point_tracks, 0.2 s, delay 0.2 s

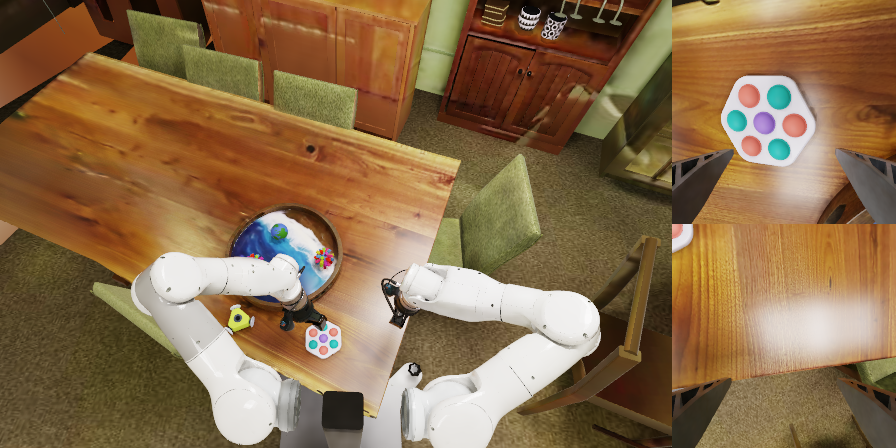R 203 265 1241, -4 39 92, 48 -80 36, 81. L -82 314 1261, 23 63 74, -85 -25 47, 81. Camera 1319, 0 -54 -84
0: (408.8, 300.9, 1.130)
1: (394.0, 323.4, 1.223)
2: (407.7, 294.9, 1.259)
10: (298.9, 304.8, 1.172)
11: (297.6, 317.2, 1.284)
12: (323.4, 328.7, 1.237)

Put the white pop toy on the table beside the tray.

10: (298.9, 304.5, 1.170)
11: (297.5, 316.9, 1.283)
12: (323.6, 328.5, 1.235)
